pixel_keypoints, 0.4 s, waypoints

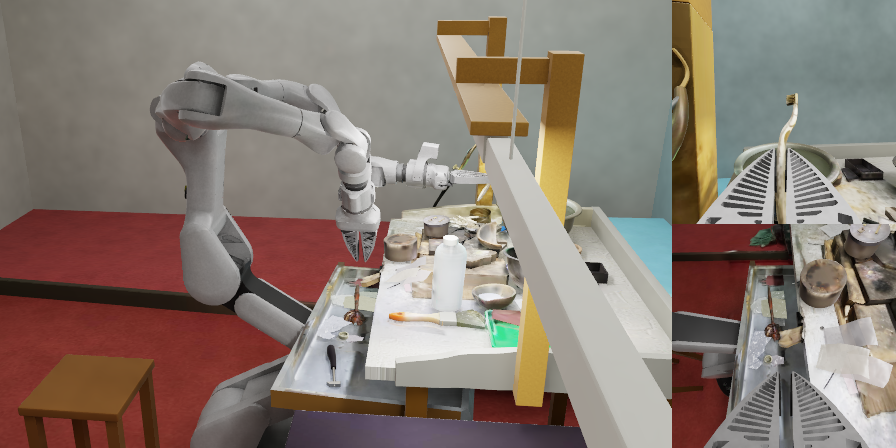R 63 77 1704, 8 71 70, 98 7 -18, 13. L 446 -134 2026, 98 8 -20, -22 32 -92, 12. Camera 938, 0 -94 -34

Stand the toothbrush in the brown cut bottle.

R523495500518546500533547500 L610441503651445503651441498
